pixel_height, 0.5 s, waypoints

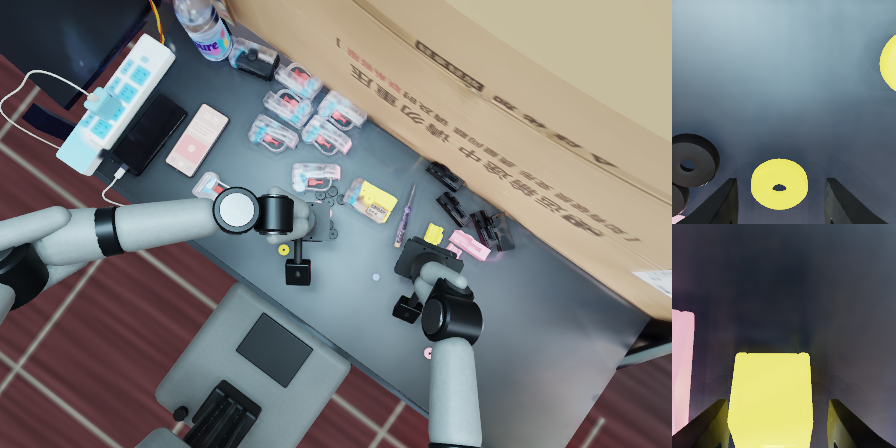R 160 813 15, 16 92 35, -92 0 39, 35. L -72 819 64, 0 100 1, -100 0 3, 31. Camera 834, -1 100 8, 100 1 0

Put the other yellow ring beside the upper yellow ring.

R427250021500500500502 L305226014500501500489
